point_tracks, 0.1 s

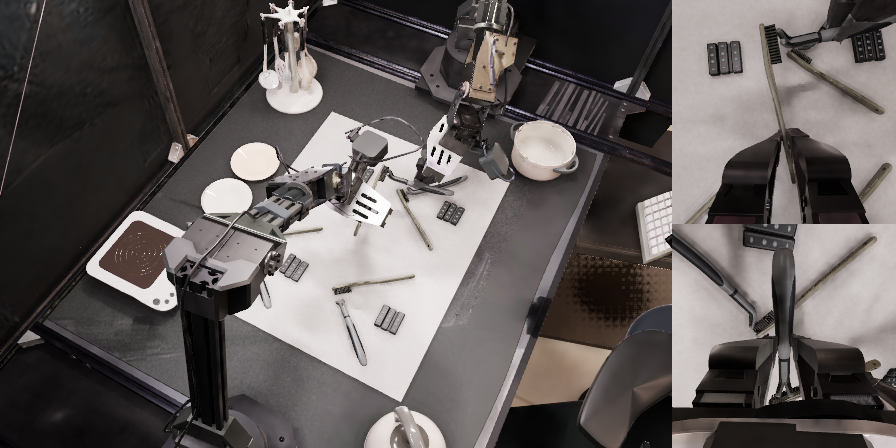R 152 -76 1160, -30 60 74, -31 67 -67, 9. L 49 -25 1140, 31 20 93, 81 45 -37, 2. Camera 989, 0 -56 -83
0: (447.2, 136.5, 1.071)
1: (420.5, 177.4, 1.170)
2: (417.0, 187.5, 1.150)
10: (343.0, 193.8, 1.028)
11: (368.5, 212.8, 1.136)
12: (358.2, 207.3, 1.144)

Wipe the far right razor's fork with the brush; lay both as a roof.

0: (447.2, 136.6, 1.071)
1: (420.0, 179.0, 1.167)
2: (417.6, 185.9, 1.153)
10: (339.9, 204.5, 1.016)
11: (365.0, 224.0, 1.123)
12: (355.8, 218.9, 1.131)
